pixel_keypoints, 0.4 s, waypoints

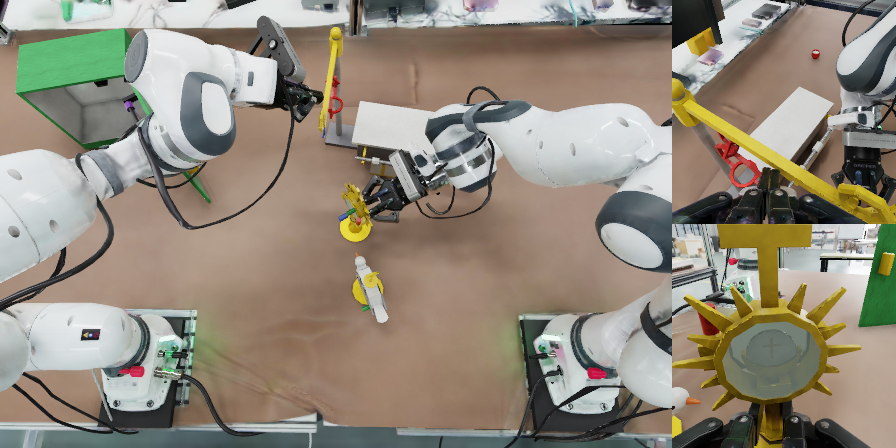R 56 -29 998, -86 44 27, -36 -88 31, 17. L -39 -247 793, 65 -9 76, 44 85 -28, 0. Camera 1051, -2 -32 -95

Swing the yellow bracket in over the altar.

R565449500524489503521477497 L461291501507313500502303500
